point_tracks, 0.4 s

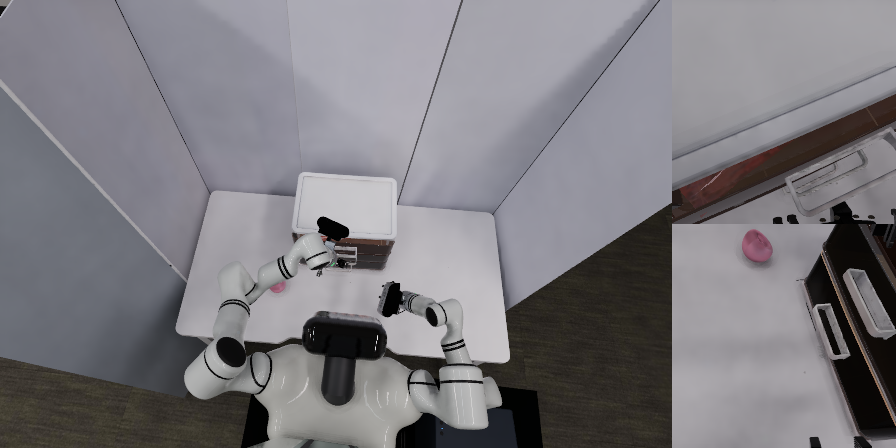R 163 230 1338, -34 -1 94, 30 -95 10, 32. L -6 117 1299, 14 13 98, 91 39 -18, 0. Camera 1453, 2 -46 -89
0: (402.3, 299.4, 1.225)
1: (382.5, 300.2, 1.335)
2: (386.9, 285.2, 1.340)
10: (328.6, 258.2, 1.181)
11: (337.1, 261.2, 1.297)
12: (331.5, 258.8, 1.300)

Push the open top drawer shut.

0: (403.3, 306.0, 1.228)
1: (382.4, 302.0, 1.339)
2: (385.6, 287.3, 1.336)
10: (328.9, 251.2, 1.189)
11: (337.4, 254.7, 1.305)
12: (331.8, 252.3, 1.309)
